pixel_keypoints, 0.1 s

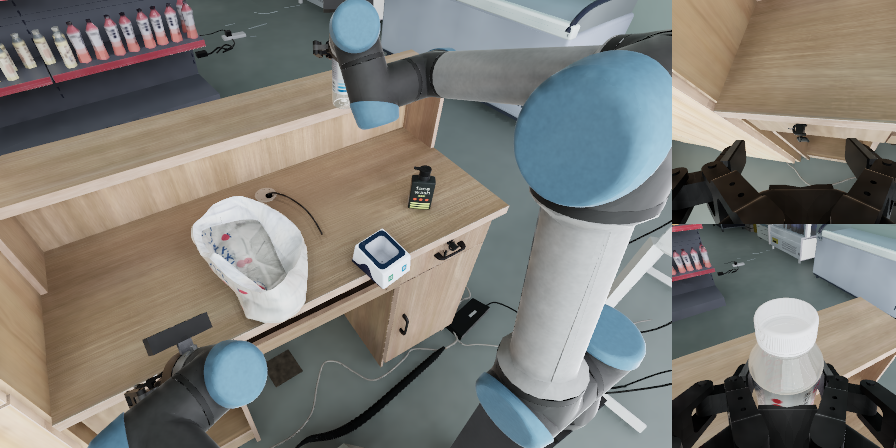R 18 -376 890, -4 -26 97, 100 -4 3, 52. L -292 262 692, -61 30 73, 69 -25 68, 85. Camera 777, 0 -70 -71

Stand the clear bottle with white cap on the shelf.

R506223506497237506511237504 L355725500360705502298753497
